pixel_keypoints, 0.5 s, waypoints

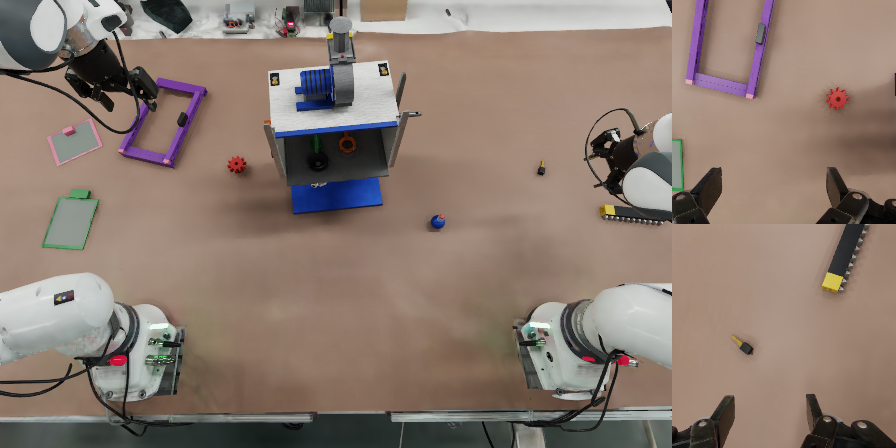R 607 -122 814, 8 11 99, 28 95 -13, 60. L -428 -243 735, 0 35 94, 100 -1 0, 84. Camera 935, -1 -35 -94

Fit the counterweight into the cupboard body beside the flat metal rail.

R809414564765418558778468545 L263263500323329500276329500
